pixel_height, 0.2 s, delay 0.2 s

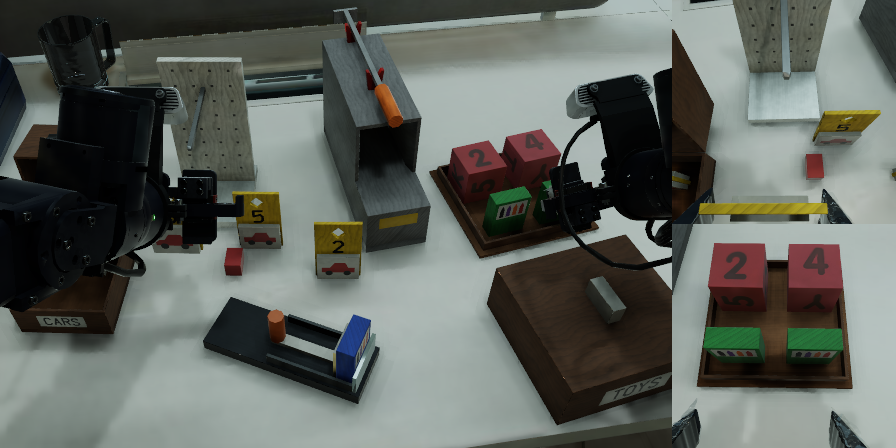R 247 481 494, -22 71 67, 95 1 30, 59. L -158 450 447, 3 64 76, 100 -1 -4, 50. Camera 602, 0 73 68, 100 0 0

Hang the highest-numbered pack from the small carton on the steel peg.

R583190120500500500501 L185167153499497500457
